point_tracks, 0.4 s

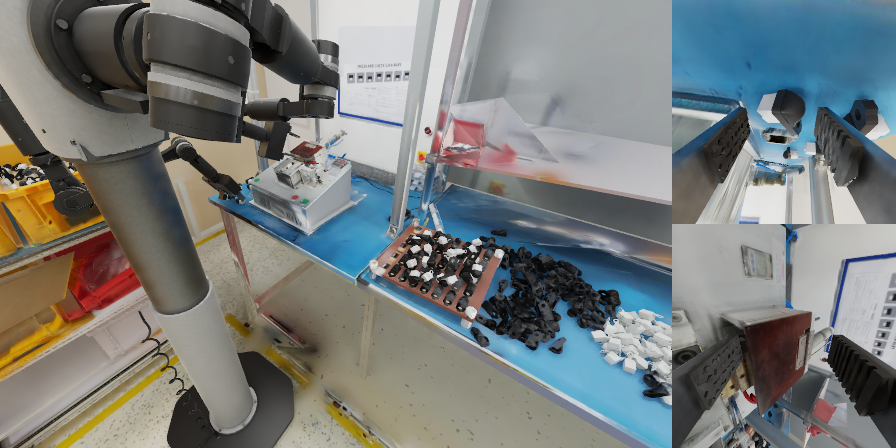R -167 -307 1104, 56 1 83, 30 -93 -20, 69. L -425 -117 1217, 34 46 82, -84 -24 48, 52. Camera 629, 0 -82 -57
0: (270.5, 137.7, 1.004)
1: (290.5, 156.8, 1.113)
2: (296.7, 134.4, 1.095)
10: (219.0, 180.5, 1.119)
11: (232.2, 195.2, 1.234)
12: (243.4, 198.5, 1.200)

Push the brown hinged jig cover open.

0: (270.4, 123.8, 0.983)
1: (290.6, 144.9, 1.091)
2: (297.1, 121.7, 1.074)
10: (216.6, 176.3, 1.105)
11: (230.4, 191.6, 1.220)
12: (241.3, 194.8, 1.186)
